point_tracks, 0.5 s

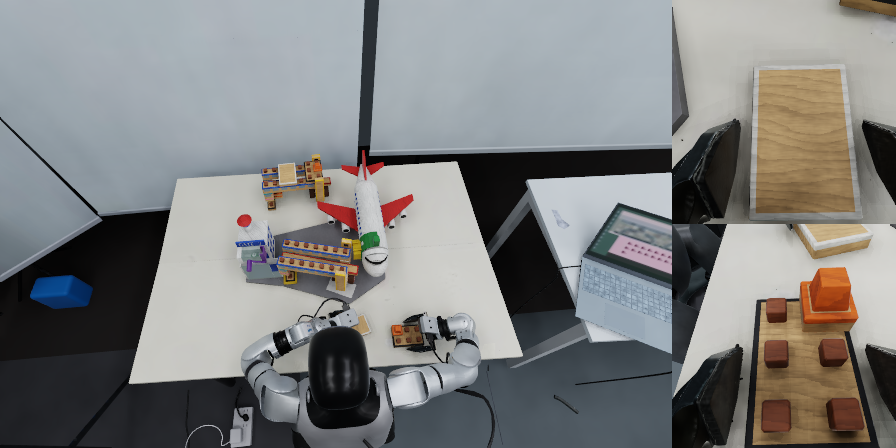R 228 352 1111, -85 32 41, -6 -85 53, 78. L 57 331 1126, 68 16 71, 33 80 -50, 79. Camera 1153, -2 -52 -85
0: (445.4, 327.8, 1.062)
1: (410.9, 351.4, 1.085)
2: (405.7, 319.8, 1.137)
10: (327.6, 329.2, 1.040)
11: (359.4, 342.1, 1.101)
12: (348.4, 312.9, 1.150)

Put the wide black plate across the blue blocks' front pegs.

0: (444.5, 327.6, 1.063)
1: (409.5, 347.1, 1.093)
2: (405.4, 324.4, 1.131)
10: (327.6, 329.6, 1.041)
11: (357.7, 337.9, 1.109)
12: (349.8, 317.3, 1.144)
